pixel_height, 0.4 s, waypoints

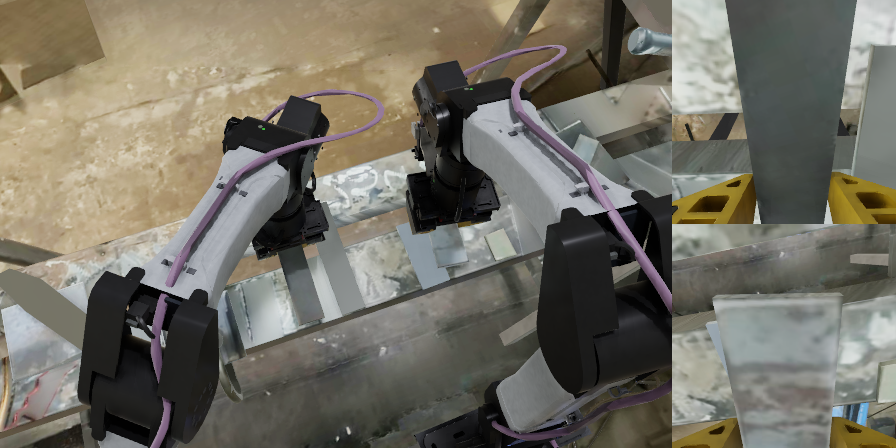R 143 736 306, 2 100 -7, 98 0 17, 41. L -66 769 287, 1 100 -4, 95 1 32, 35. Camera 804, 0 92 38, 100 0 0

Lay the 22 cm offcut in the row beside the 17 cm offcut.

R431225074505485502459 L291250023499499500465
